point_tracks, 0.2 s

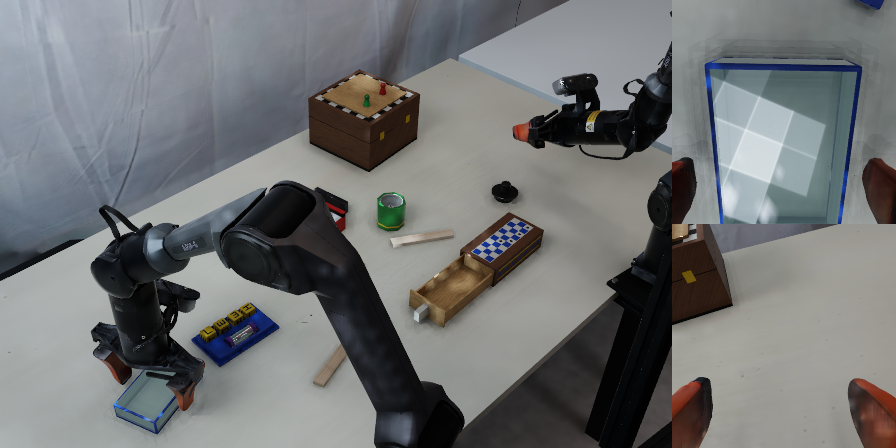R 361 -173 1425, -56 -9 83, 82 -19 54, 71. L -245 219 1066, 0 78 63, 90 27 -34, 92. Camera 870, 0 -78 -63
0: (590.0, 127.2, 1.326)
1: (517.8, 131.3, 1.400)
2: (552.2, 125.3, 1.449)
10: (141.1, 323.2, 0.991)
11: (189.5, 399.6, 1.047)
12: (121.8, 371.6, 1.085)

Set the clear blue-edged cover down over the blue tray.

0: (589.9, 127.1, 1.326)
1: (517.6, 131.3, 1.400)
2: (552.3, 125.2, 1.449)
10: (142.6, 327.8, 0.999)
11: (191.9, 403.7, 1.053)
12: (124.6, 376.1, 1.093)
